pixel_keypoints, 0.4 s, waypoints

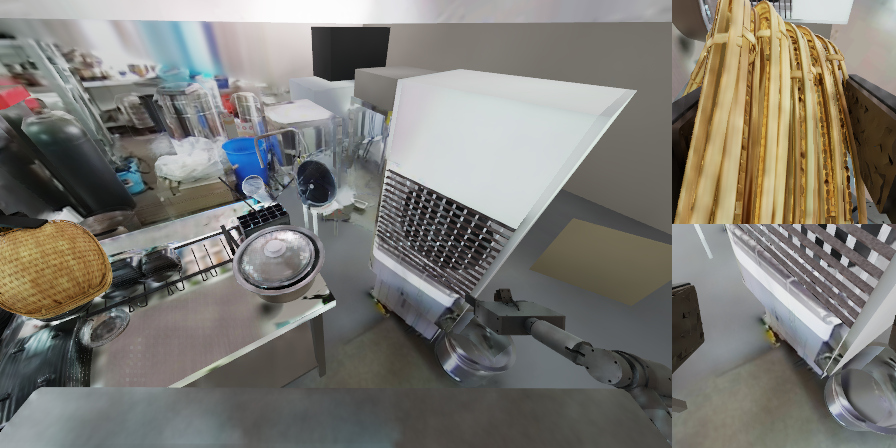R 429 217 658, -1 -4 100, 100 0 2, 78. L -616 20 476, 99 7 14, 14 -78 -61, 43. Base. Camera 655, 1 -75 -66

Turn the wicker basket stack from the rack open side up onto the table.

R680639500 L145508500207509528213519473 B488495523
